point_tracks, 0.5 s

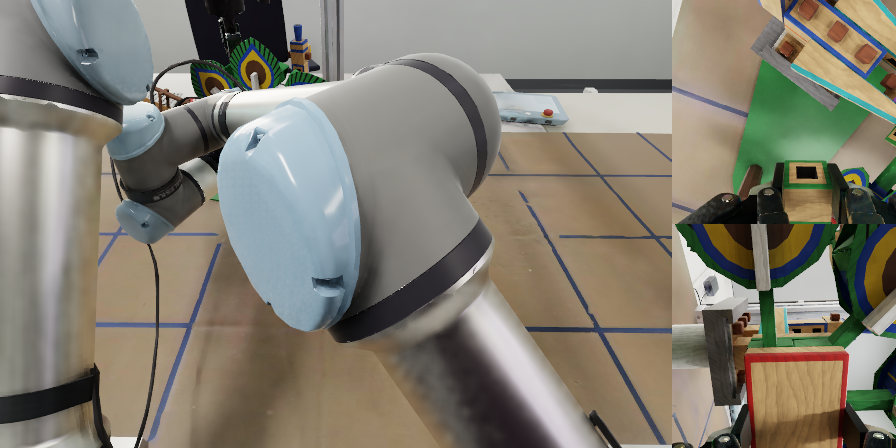R -150 -186 760, 45 -60 66, 0 -74 -67, 63. L -215 -334 823, 2 74 67, 33 63 -70, 32. Camera 587, -1 -75 -67
0: (223.0, 160.7, 0.680)
1: (264.0, 149.6, 0.788)
2: (258.7, 112.1, 0.732)
10: (225.8, 8.8, 0.743)
11: (239.2, 74.8, 0.805)
12: (235.7, 66.7, 0.841)

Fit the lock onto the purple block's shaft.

0: (223.0, 160.9, 0.681)
1: (262.8, 141.3, 0.775)
2: (260.0, 121.6, 0.746)
10: (250.2, 22.8, 0.743)
11: (260.0, 86.1, 0.810)
12: (254.6, 84.0, 0.821)
